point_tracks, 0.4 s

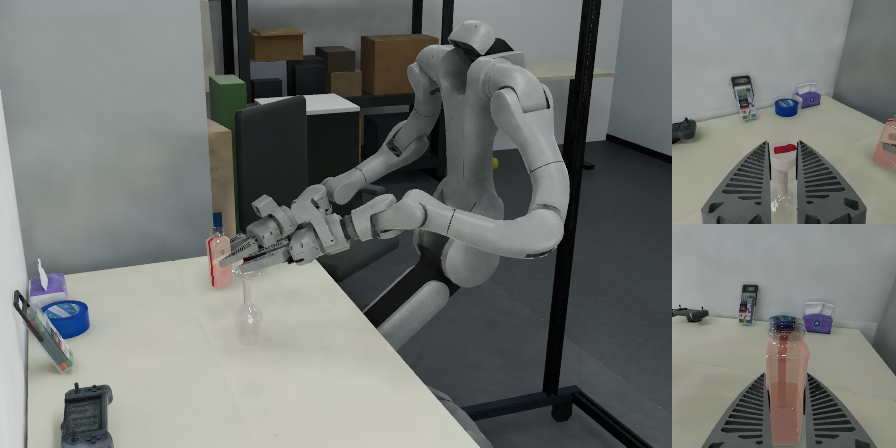R -314 93 2131, -78 48 -41, -58 -28 77, 48. L -200 90 1797, -92 33 20, 8 -34 94, 36. Camera 898, 0 -94 -34
0: (256.2, 237.0, 2.179)
1: (225.7, 262.6, 2.104)
2: (214.1, 254.6, 2.157)
10: (296.1, 246.5, 1.773)
11: (250.4, 258.6, 1.824)
12: (245.7, 268.3, 1.771)

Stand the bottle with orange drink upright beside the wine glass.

0: (256.2, 237.1, 2.179)
1: (222.0, 260.1, 2.120)
2: (217.6, 257.1, 2.140)
10: (296.1, 249.1, 1.775)
11: (249.0, 264.2, 1.809)
12: (247.3, 267.6, 1.790)
